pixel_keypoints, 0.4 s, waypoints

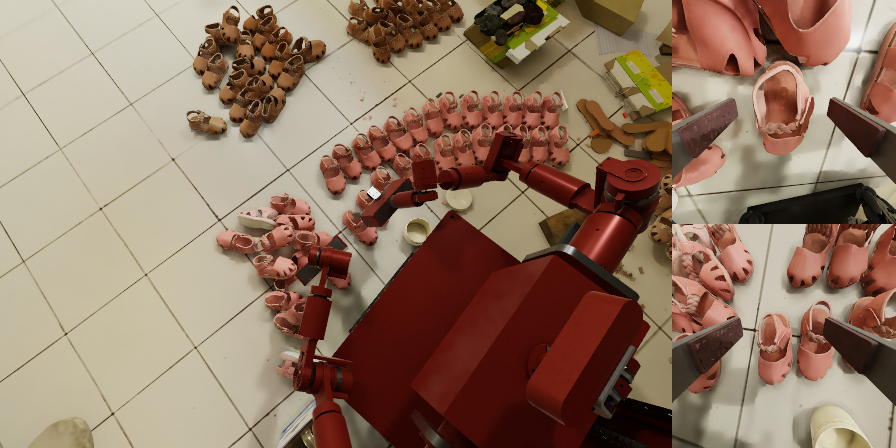R 91 -58 1113, -43 2 90, 66 -68 33, 83. L -28 130 1134, 8 17 98, 73 -68 6, 94. Camera 1192, 0 -26 -97

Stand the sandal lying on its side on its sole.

R549470501519489503537460500 L470577348492551364472609362
